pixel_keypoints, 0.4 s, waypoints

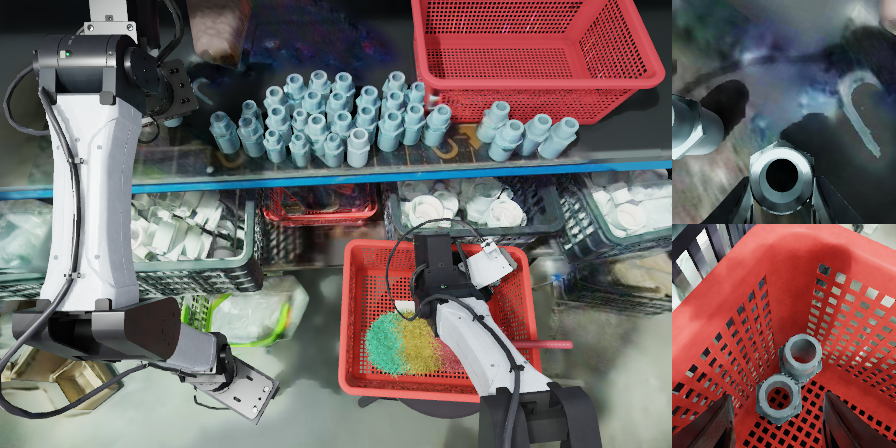R 269 99 777, 66 -8 75, 50 79 -35, 44. L -258 -180 605, -23 -16 96, 93 -33 17, 31. Camera 800, 0 -42 -91

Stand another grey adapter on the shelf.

R614597540632560534649597538 L311298507350307507306325503
